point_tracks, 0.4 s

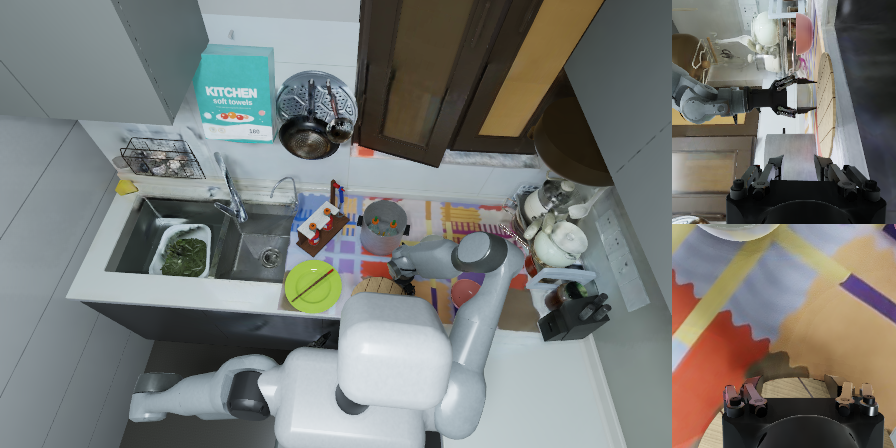R 263 260 1418, 11 45 89, 54 72 -43, 71. L -28 397 1264, 71 -59 39, -3 52 85, 36. Camera 1349, 2 -52 -85
0: (403.6, 279.7, 1.312)
1: (394.9, 280.1, 1.438)
2: (409.0, 298.3, 1.399)
10: (303.1, 360.2, 1.218)
11: (328.0, 337.2, 1.288)
12: (328.1, 333.2, 1.241)

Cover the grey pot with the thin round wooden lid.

0: (402.7, 280.0, 1.311)
1: (393.9, 280.5, 1.437)
2: (407.9, 298.6, 1.398)
10: (303.2, 360.2, 1.218)
11: (328.0, 337.2, 1.288)
12: (328.2, 333.2, 1.240)
